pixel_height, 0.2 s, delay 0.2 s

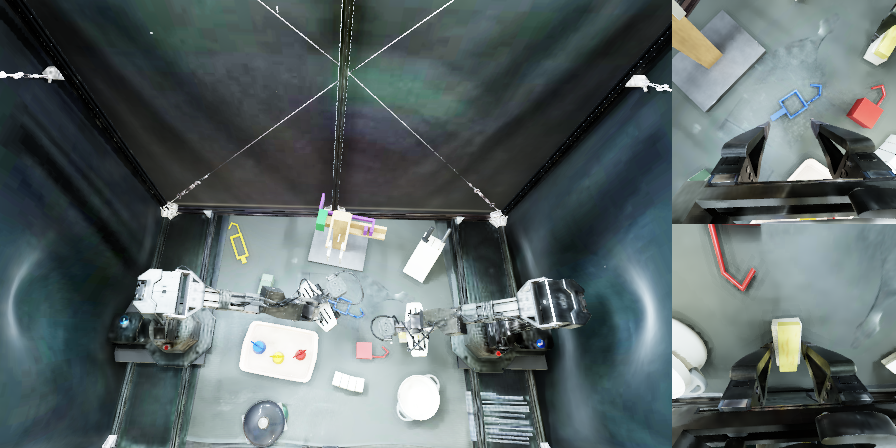R 271 1206 204, 0 100 0, 0 0 100, 36. L 17 1155 287, 45 85 29, 56 -1 -83, 62. Camera 1227, 3 90 44, 100 -3 0

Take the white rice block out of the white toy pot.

R412335021500500500513 L331304072
